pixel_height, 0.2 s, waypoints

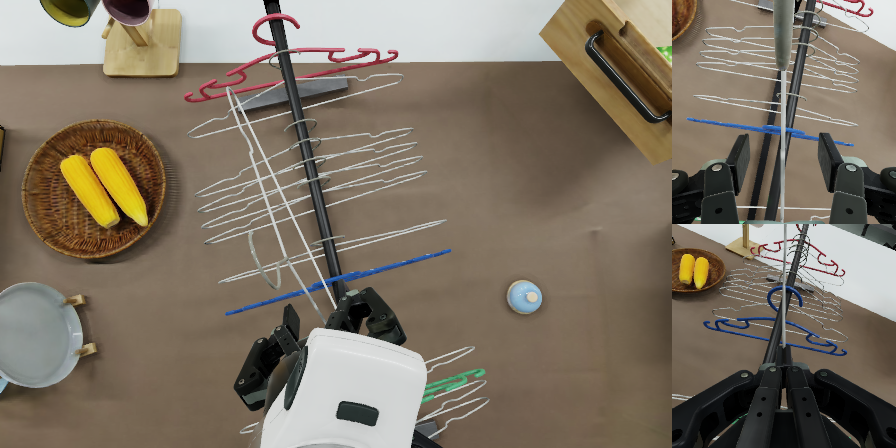R 48 502 -130, -25 56 79, 89 -18 41, 3. L -20 426 -10, -5 87 49, 90 -18 41, 54. Camera 874, 0 99 16, 100 0 0

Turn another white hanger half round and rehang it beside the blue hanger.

R381414372500500500497 L316306449501499501501
